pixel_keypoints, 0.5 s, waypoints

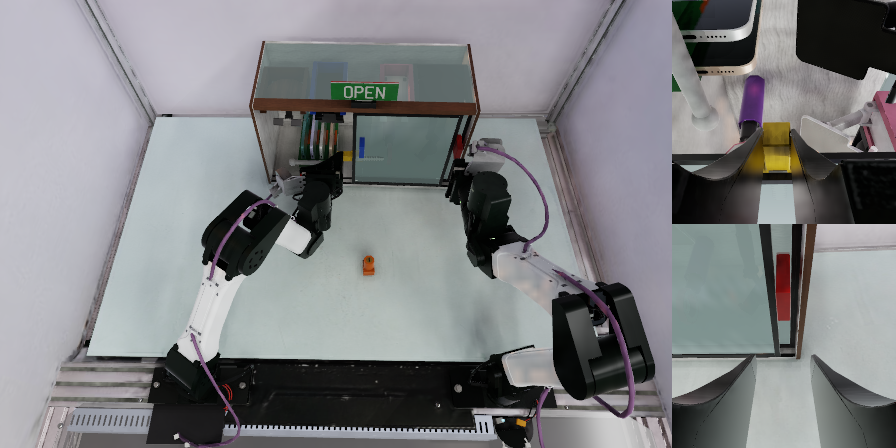R 273 -112 947, 5 -76 65, 100 4 -4, 37. L 5 -162 1083, 5 -86 51, -2 -51 -86, 18. Camera 955, -2 -51 -86

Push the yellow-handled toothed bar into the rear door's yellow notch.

R634485500615422500638423500 L502464496506392490506413502
